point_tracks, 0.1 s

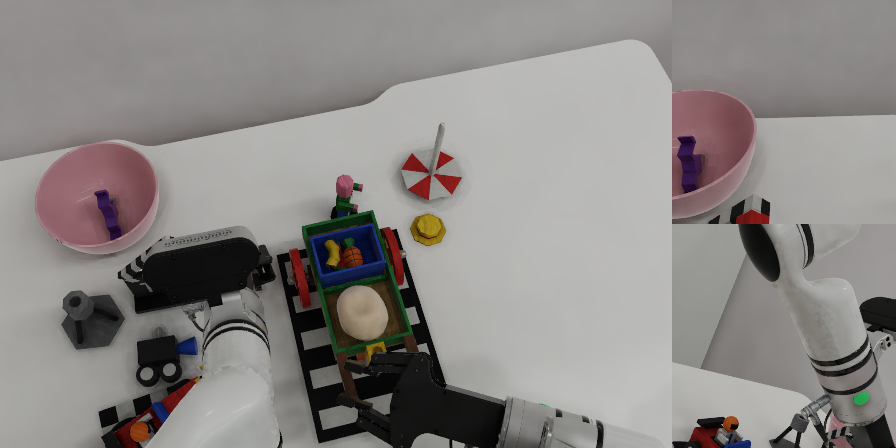R 19 152 653, -95 -22 24, 23 -97 2, 26. L -120 35 792, -16 -37 92, 98 -18 10, 37. Camera 804, 0 -46 -89
0: (482.4, 421.0, 0.624)
1: (350.4, 408.4, 0.652)
2: (361.5, 360.8, 0.653)
10: (233.9, 303.7, 0.682)
11: (256.1, 249.5, 0.795)
12: (206.9, 258.7, 0.790)

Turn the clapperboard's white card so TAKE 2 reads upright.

0: (477.3, 409.5, 0.621)
1: (345.5, 394.9, 0.650)
2: (355.8, 352.4, 0.652)
10: (230.7, 295.1, 0.664)
11: (237.7, 243.6, 0.775)
12: (220.0, 246.9, 0.773)
